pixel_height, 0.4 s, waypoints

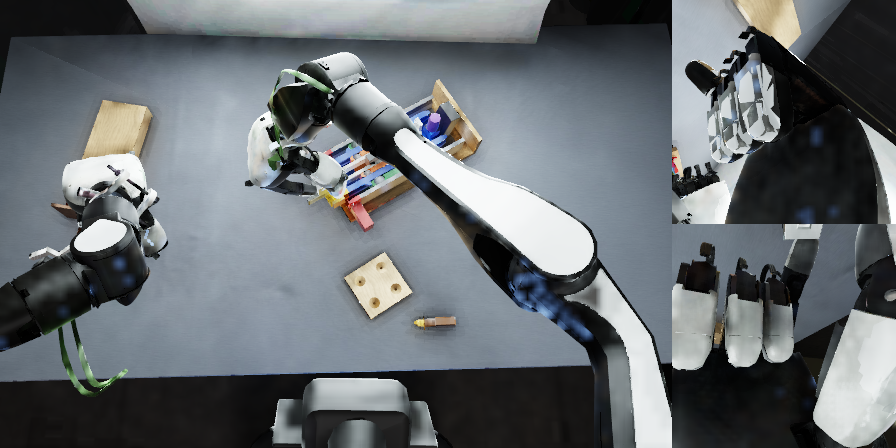R -35 772 290, 37 74 -55, 81 -55 -20, 31, tips 38 101 70, 40 45 76, 25 72 4, 39 72 -9, 55 69 -26. L -280 737 220, 40 92 3, -43 16 89, 37, tips 29 -101 71, 31 -41 71, 17 -69 6, 32 -69 -7, 46 -70 -20. Camera 867, -2 96 29, 100 2 0

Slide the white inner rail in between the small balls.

R331185096501501499507t500500500i500501500 L144230130500500500506t500500500i500499500
